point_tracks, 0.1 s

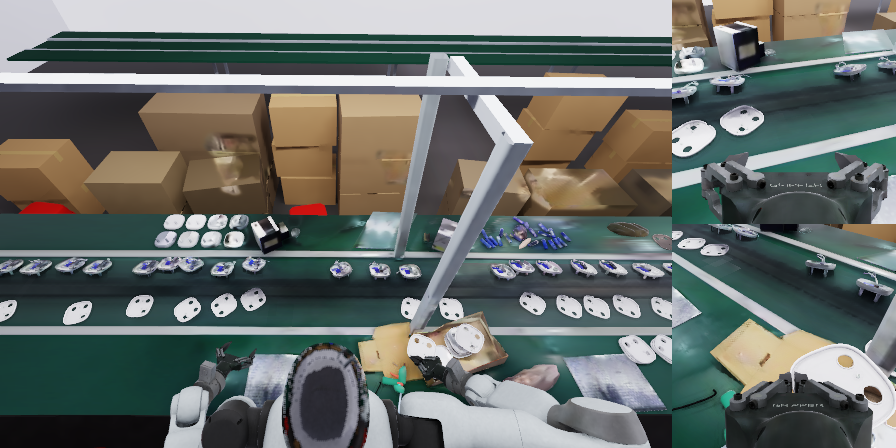R 293 520 1126, -51 2 86, 74 -49 45, 4. L -353 465 1115, 22 -22 95, 96 20 -18, 102. Camera 1314, 1 -66 -75
0: (436.1, 370.3, 1.023)
1: (409.3, 359.7, 1.121)
2: (413.2, 355.3, 1.132)
10: (226.2, 365.8, 1.001)
11: (258.8, 349.0, 1.104)
12: (230.2, 340.1, 1.126)

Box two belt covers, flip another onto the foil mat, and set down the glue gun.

0: (447.3, 371.3, 1.023)
1: (420.1, 360.3, 1.122)
2: (423.3, 356.7, 1.131)
